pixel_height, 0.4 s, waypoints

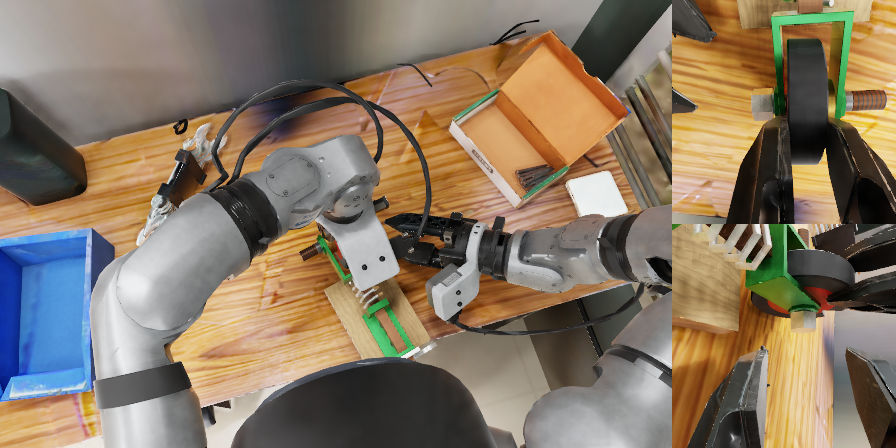R 74 636 195, -88 38 28, -23 -87 44, 43. L 4 623 199, 0 100 1, -90 0 -44, 19. Camera 698, 0 95 31, 100 0 0

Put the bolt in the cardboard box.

R362227042498494501499 L339230075500500500481
